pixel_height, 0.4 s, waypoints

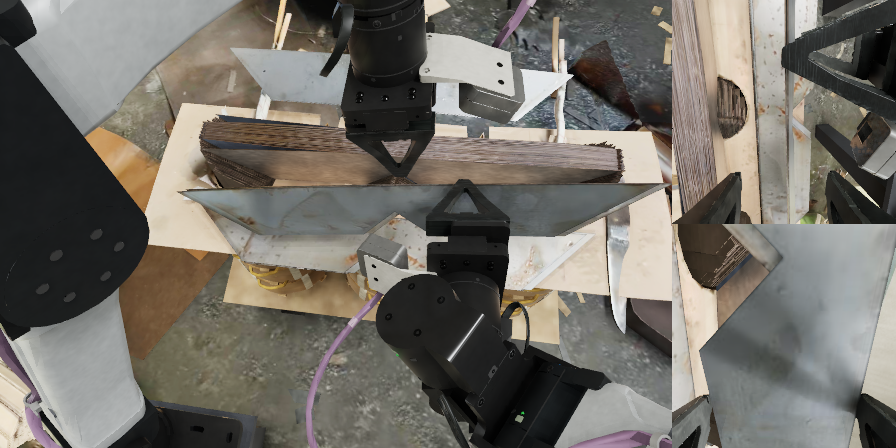R 94 446 192, 13 34 93, -9 -93 35, 75. L 31 371 236, 13 96 -23, -13 -21 -97, 43. Camera 542, -7 92 39, 100 8 0

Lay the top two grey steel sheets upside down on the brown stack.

R460208112509504511489 L405160151495500500499
